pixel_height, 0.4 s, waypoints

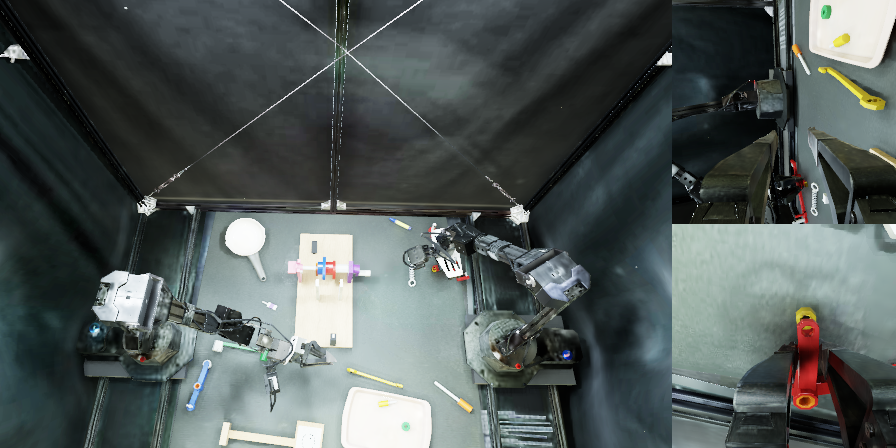R 350 1235 453, 5 100 -7, -20 8 98, 13. L 15 1115 162, 93 25 -27, -26 96 0, 24. Camera 1249, 2 90 43, 100 -2 0

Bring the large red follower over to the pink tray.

R446262058500500500487 L331361134500500500501
